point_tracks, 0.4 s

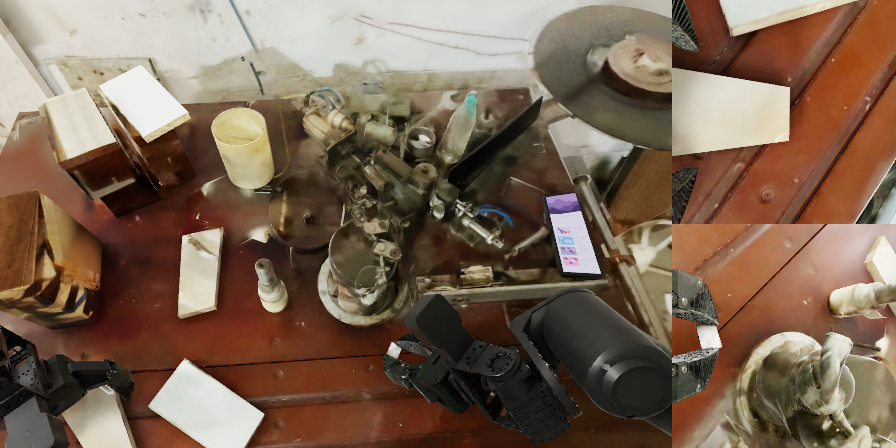R 95 203 663, -41 9 91, 68 -64 37, 22. L -371 321 671, 16 66 73, -77 55 -33, 95. Camera 743, 0 -51 -86
0: (444.6, 368.9, 0.554)
1: (387.5, 362.2, 0.655)
2: (404.2, 342.2, 0.670)
10: (56.4, 396.7, 0.583)
11: (70.2, 449.5, 0.652)
12: (138.0, 399.2, 0.690)

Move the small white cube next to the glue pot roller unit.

0: (362.9, 396.9, 0.564)
1: (325.4, 376.3, 0.671)
2: (334.6, 367.6, 0.678)
10: (56.2, 396.7, 0.583)
11: (70.1, 449.5, 0.652)
12: (137.8, 399.2, 0.690)
